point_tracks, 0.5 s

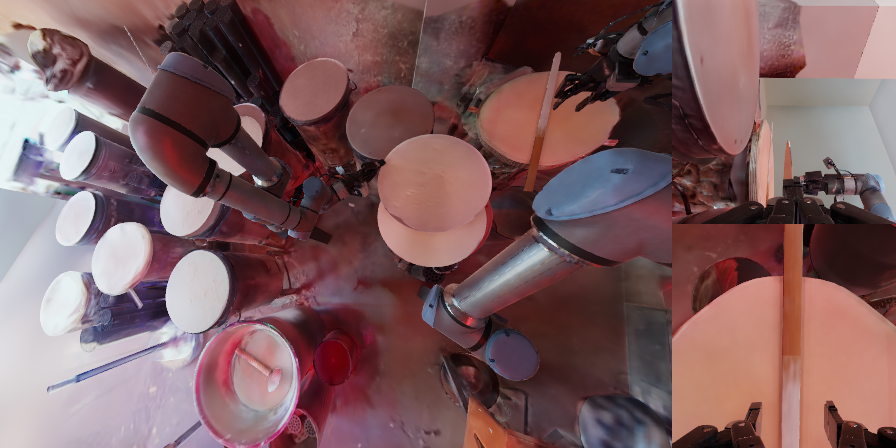R 737 -376 598, 24 19 95, -92 -28 29, 53. L 182 -240 742, 84 -53 -10, -24 -21 -95, 1. Camera 1595, -24 -20 -95
0: (611.3, 68.6, 0.483)
1: (582.7, 106.7, 0.587)
2: (553.5, 104.5, 0.608)
10: (356.1, 180.1, 0.754)
11: (382.0, 162.0, 0.733)
12: (382.1, 164.7, 0.752)

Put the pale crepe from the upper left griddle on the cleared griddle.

0: (611.3, 68.6, 0.483)
1: (582.6, 106.7, 0.587)
2: (553.6, 104.5, 0.608)
10: (356.2, 189.1, 0.746)
11: (385.0, 175.3, 0.719)
12: (384.9, 177.7, 0.739)
